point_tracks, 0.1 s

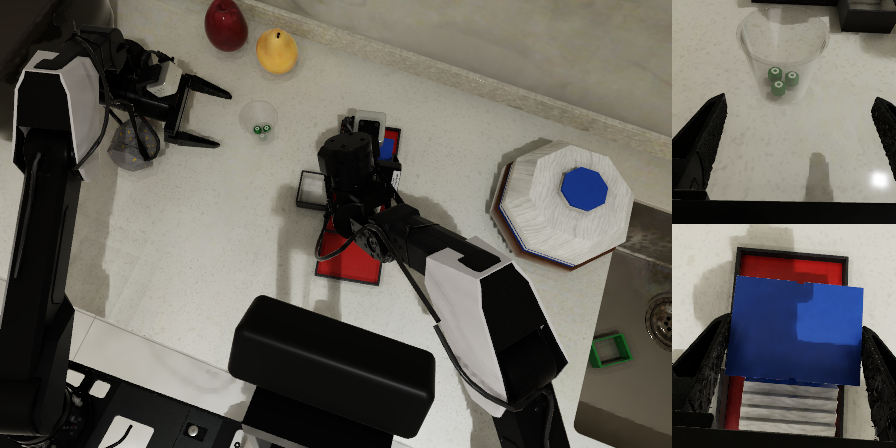R 50 -106 765, 13 -52 84, 98 17 -5, 76. L -194 -175 806, 94 22 27, -14 95 -29, 87. Camera 781, 1 -28 -96
0: (360.5, 192.6, 0.664)
1: (337.6, 152.4, 0.768)
2: (397.1, 162.1, 0.763)
10: (145.9, 99.0, 0.774)
11: (213.6, 148.5, 0.791)
12: (227.0, 92.0, 0.822)

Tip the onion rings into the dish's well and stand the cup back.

0: (359.3, 198.4, 0.661)
1: (340.6, 157.4, 0.763)
2: (391.6, 165.9, 0.760)
10: (145.9, 99.1, 0.774)
11: (213.6, 148.8, 0.791)
12: (227.1, 91.8, 0.822)
